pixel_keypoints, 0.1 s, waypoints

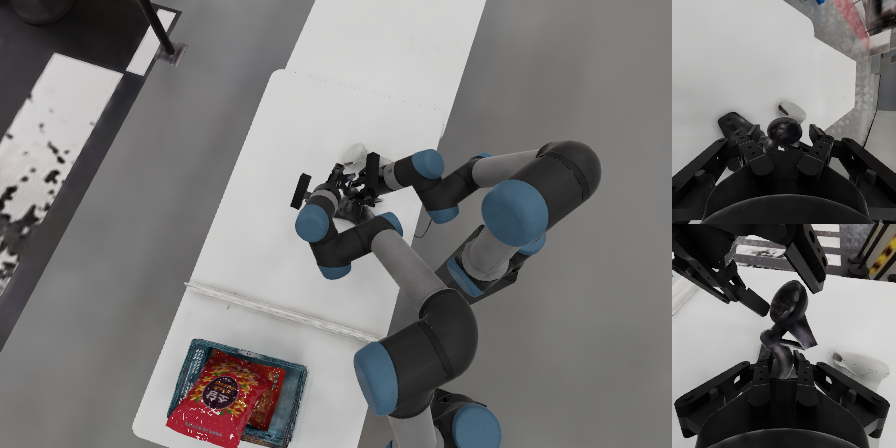R 53 -97 1421, -64 19 75, 9 -94 32, 31. L -2 -119 1361, 19 -43 88, 33 -82 -47, 75. Camera 1425, 0 -29 -96

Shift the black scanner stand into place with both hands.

R547435500517456503519446497 L490461500502427510497445491
